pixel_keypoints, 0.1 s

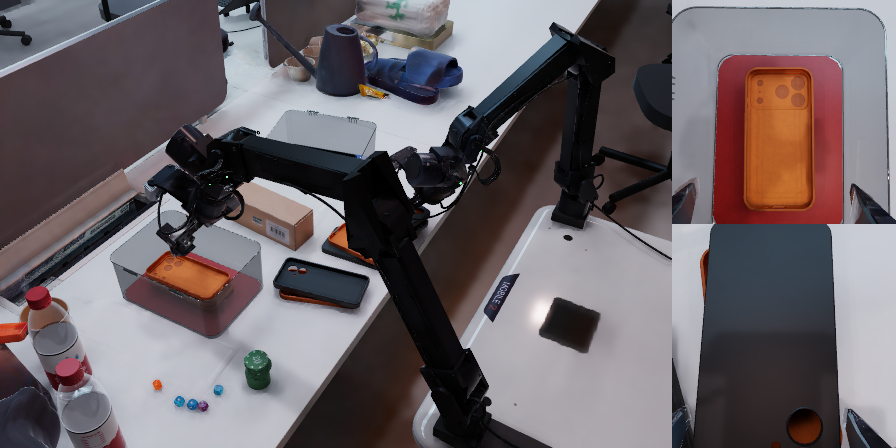R 146 -32 1297, -40 37 84, 73 -42 54, 88. L -250 21 1093, -43 53 73, 47 -56 68, 87. Camera 853, 0 -77 -63

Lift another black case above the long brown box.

R601441500555490504584464496 L384450497390478501351537506
